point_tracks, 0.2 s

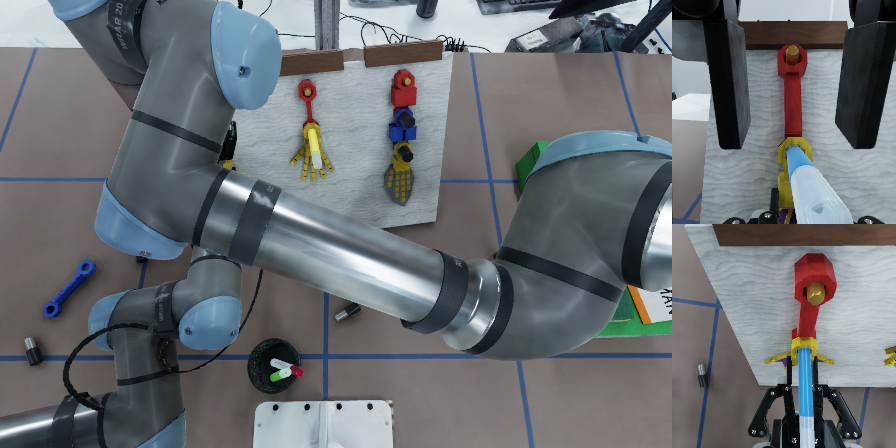R -205 -88 578, -2 38 93, 99 -13 7, 40. L -206 -89 688, -14 -73 67, 99 -13 6, 30. Camera 797, 2 -35 -94
0: (175.1, 118.7, 0.467)
1: (185.4, 170.1, 0.576)
2: (224.0, 165.4, 0.581)
10: (220.7, 223.1, 0.609)
11: (238.6, 174.3, 0.690)
12: (211.6, 177.6, 0.687)

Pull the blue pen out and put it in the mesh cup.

0: (187.9, 126.3, 0.502)
1: (196.0, 172.8, 0.611)
2: (232.0, 168.6, 0.615)
10: (220.7, 223.2, 0.609)
11: (234.2, 174.9, 0.690)
12: (216.0, 177.1, 0.687)
